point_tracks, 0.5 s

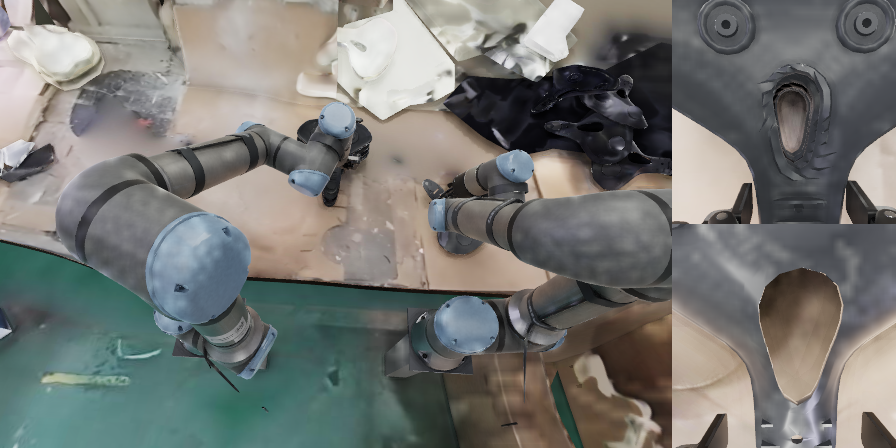R 320 -85 1081, -28 14 95, -71 63 -31, 88. L -10 -160 1018, -4 17 98, 100 7 3, 66. Camera 959, 2 -46 -89
0: (464.8, 186.6, 0.967)
1: (451.0, 185.7, 1.098)
2: (429.3, 207.0, 1.065)
10: (334.0, 153.5, 0.900)
11: (347.1, 169.8, 1.020)
12: (317.6, 167.5, 1.017)

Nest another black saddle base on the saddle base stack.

0: (462.9, 187.5, 0.975)
1: (445.5, 190.4, 1.099)
2: (431.9, 203.7, 1.078)
10: (333.5, 156.0, 0.909)
11: (350.2, 172.2, 1.029)
12: (313.6, 169.4, 1.026)
